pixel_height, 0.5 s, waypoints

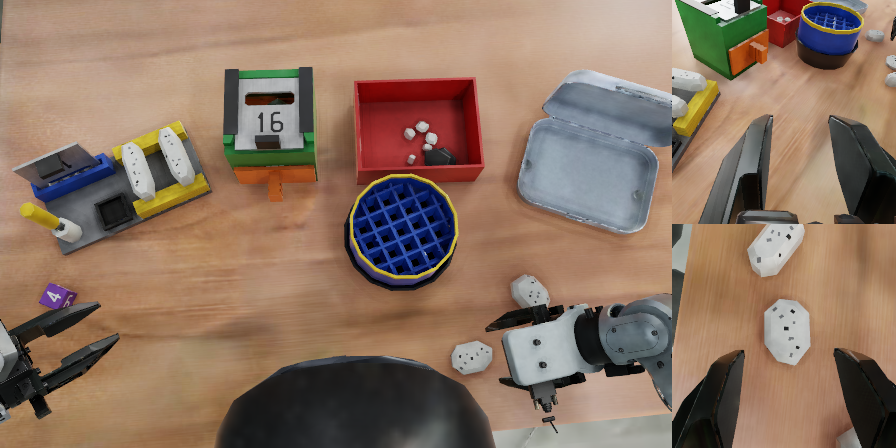R 183 643 20, -57 82 -9, -19 -2 98, 49. L -223 544 41, 78 34 52, 58 -9 -81, 32. Camera 689, 0 97 25, 100 0 0

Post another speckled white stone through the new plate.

R502352045500499499501 L084345152502503501499
